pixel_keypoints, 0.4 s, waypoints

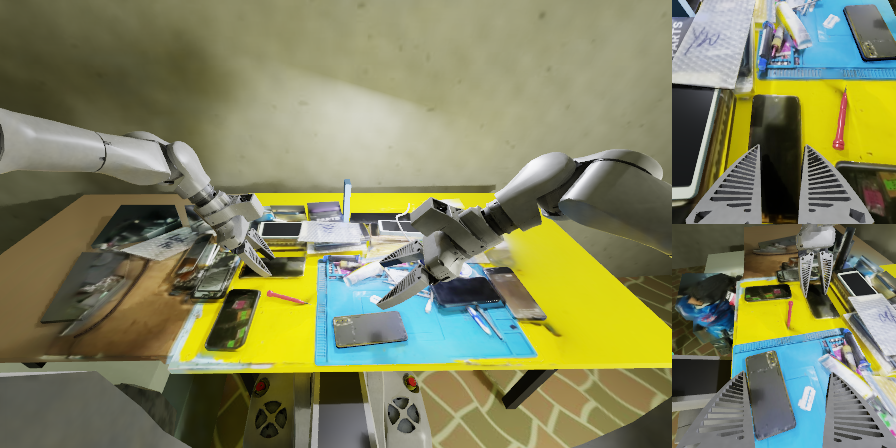R 104 124 579, -64 54 55, 18 -60 78, 104. L -189 111 748, 44 71 55, 4 60 -80, 55. Base. Camera 575, 1 -80 -61

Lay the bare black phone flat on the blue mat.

R594547500547625496549555504 L406510500425581480432536525 B500500500
